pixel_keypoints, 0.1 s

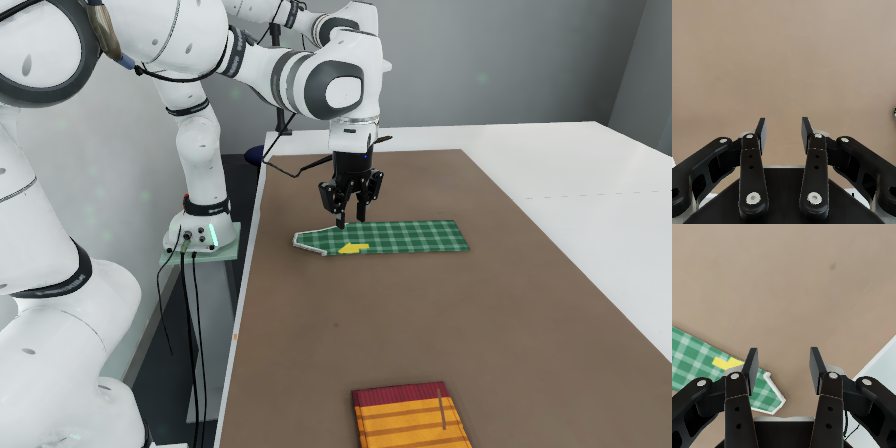R 29 -9 859, -1 87 49, -82 27 -51, 50. L 78 -309 1345, 1 87 49, 5 49 -87, 41. Camera 595, 0 -87 -49

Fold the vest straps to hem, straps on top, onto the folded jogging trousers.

R507418539522491535490505539 L527296502527358505525351499
